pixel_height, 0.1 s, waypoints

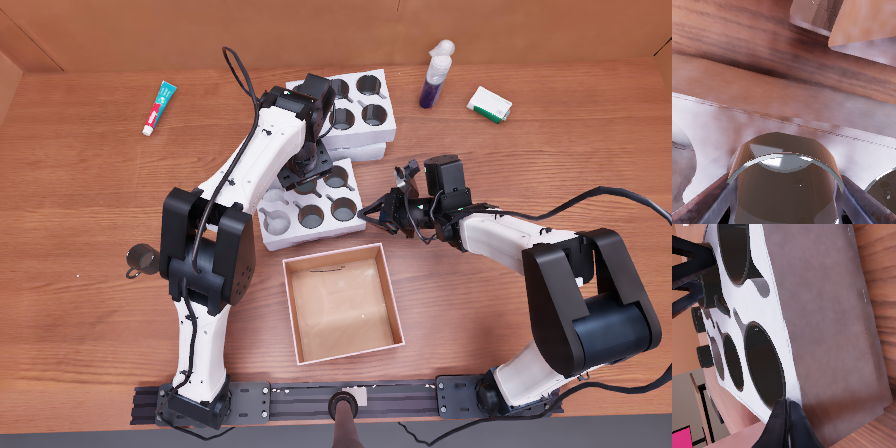R 58 729 277, -83 52 18, 52 85 -9, 0. L -64 723 349, -1 100 3, 91 0 42, 47. Camera 795, 0 94 33, 100 0 0

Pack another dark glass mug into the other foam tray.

R366218056497501497500 L304180073499499500516
